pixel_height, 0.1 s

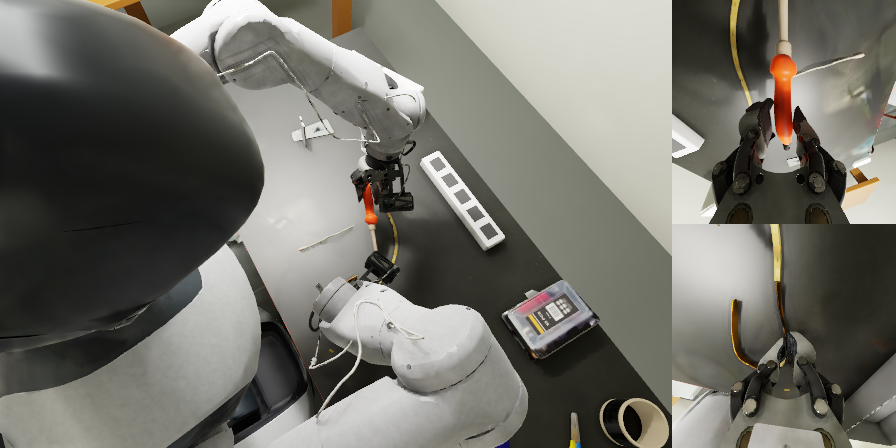R 61 957 196, 17 96 22, 78 0 -63, 3. L 71 879 444, -14 96 -24, -96 -19 -21, 24. Camera 970, 0 92 39, 100 0 0

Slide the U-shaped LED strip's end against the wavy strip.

R363310014500500500497 L373201083503506500476
